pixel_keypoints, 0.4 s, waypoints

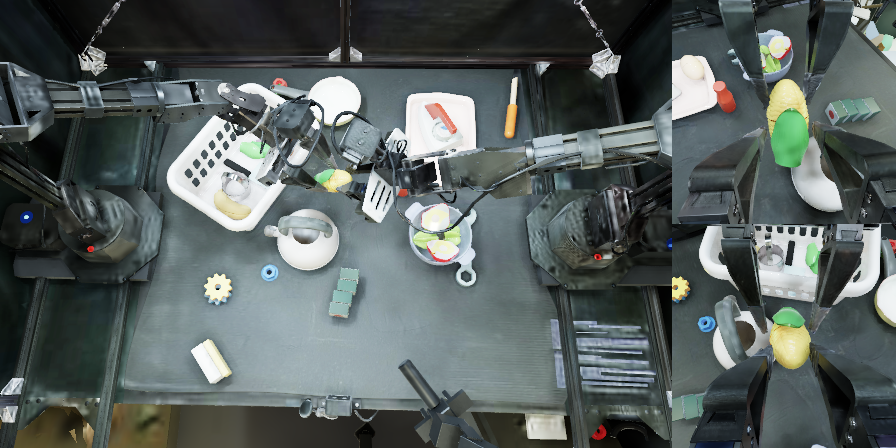R 16 -76 808, -66 -3 75, 38 -87 30, 30. L -16 -83 824, 77 53 37, -41 84 -36, 40. Camera 925, -1 -32 -95

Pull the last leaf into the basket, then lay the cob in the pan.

R562431502508443507512428496 L434367497488435506493421488
